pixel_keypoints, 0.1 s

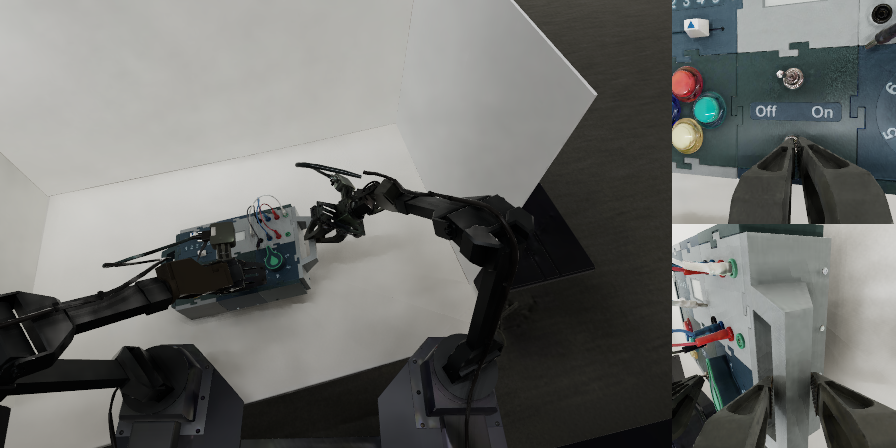R -52 32 946, -69 44 57, 71 27 65, 25. L -229 126 886, -12 15 98, 99 -10 14, 0. Camera 957, 0 -53 -85

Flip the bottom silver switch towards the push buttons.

R514484495475516504481519487 L394574472407575476397577476
